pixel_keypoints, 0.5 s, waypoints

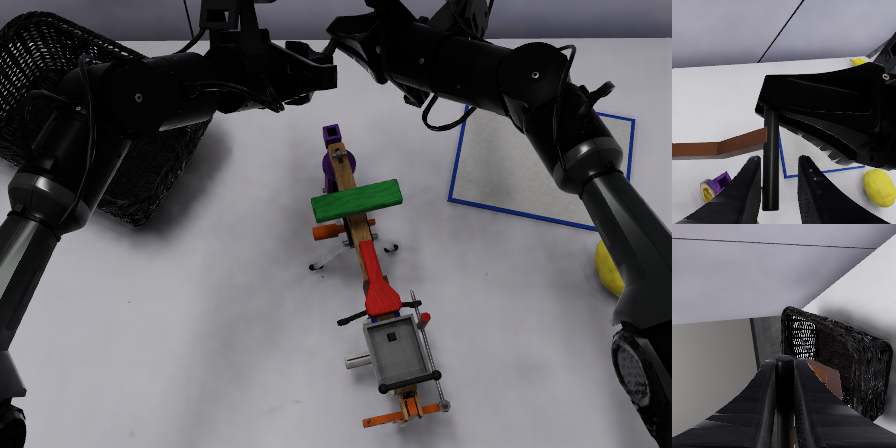R 8 -191 819, -76 -36 55, 32 52 79, 9. L -23 -151 783, 57 -24 78, 82 14 -56, 19. Camera 931, 0 -40 -92

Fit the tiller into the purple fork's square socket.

R607259500505204505511225496 L297268519362189527329178504
